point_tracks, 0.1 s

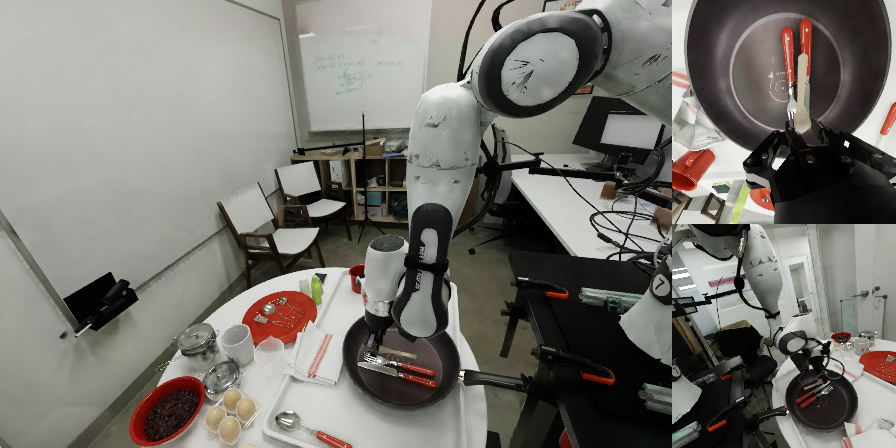R 109 332 746, 3 87 50, -46 45 -76, 36. Camera 712, -8 -90 -44
0: (378.6, 315.8, 0.686)
1: (379.9, 339.0, 0.767)
2: (372.6, 355.5, 0.724)

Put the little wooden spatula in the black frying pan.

0: (380.3, 321.6, 0.691)
1: (376.8, 349.4, 0.758)
2: (374.7, 355.4, 0.742)
